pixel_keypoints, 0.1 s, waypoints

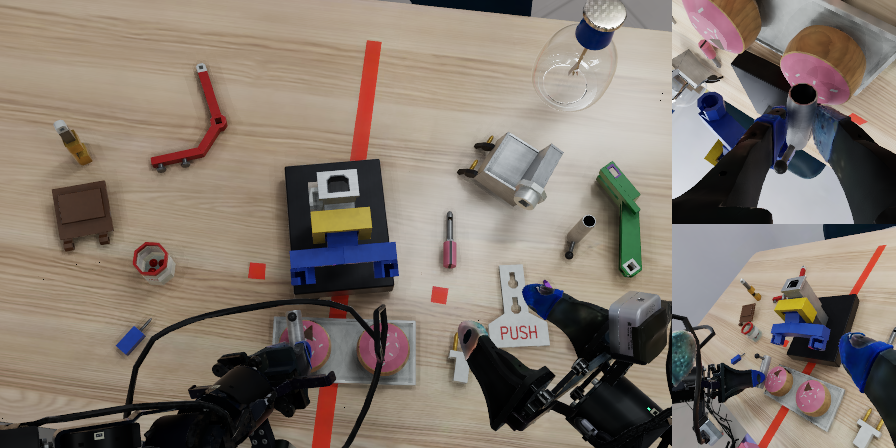R 139 73 664, -64 -62 44, 70 -25 67, 90. L -42 133 829, 41 -29 86, -86 18 47, 17. Camera 895, 0 -32 -95

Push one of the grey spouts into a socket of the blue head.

R773782499621662497697598502 L415760505462674499479672509
